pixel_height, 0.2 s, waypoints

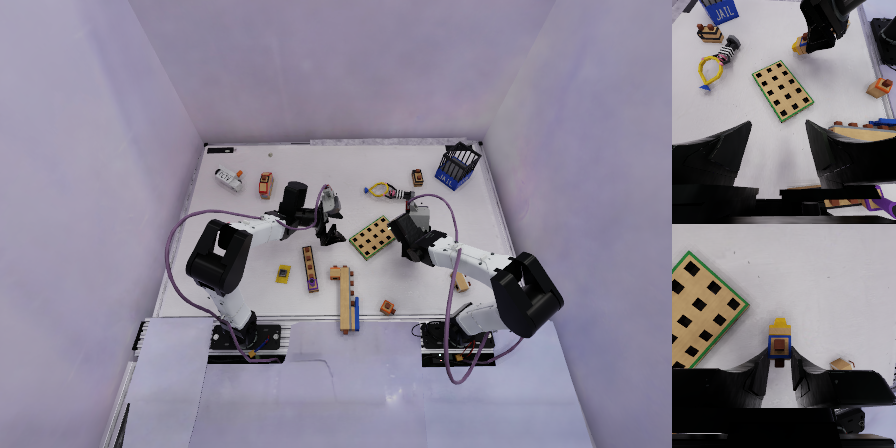R 241 905 442, 25 75 61, 97 -18 -17, 31. L 3 857 496, 93 35 10, 12 -1 -99, 82. Camera 953, -2 86 51, 100 2 0

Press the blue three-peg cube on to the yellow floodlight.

R414241072539501503469 L342227096500500500500
